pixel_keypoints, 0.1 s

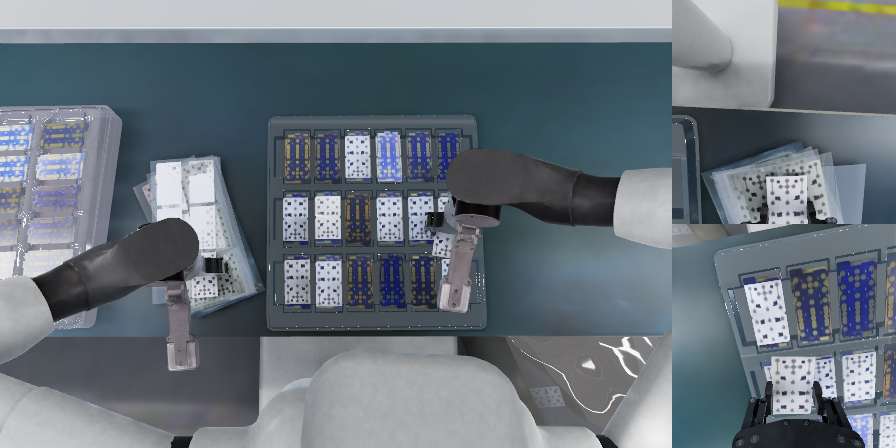R 188 13 1076, 1 22 98, -99 -15 5, 43. L -228 82 1106, 0 18 98, -100 9 -2, 43. Camera 1137, 0 -18 -98

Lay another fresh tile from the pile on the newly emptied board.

R646495496648527496615515497 L359551488357567490391562490
